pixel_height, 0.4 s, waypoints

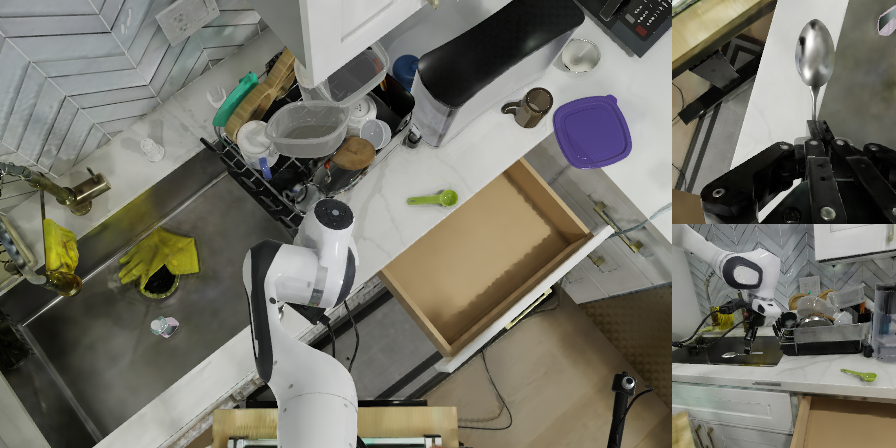R -93 1326 139, -24 92 -29, -80 -2 60, 5. Camera 1642, 0 98 21, 100 0 0

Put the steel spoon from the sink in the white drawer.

R372285288495507501495
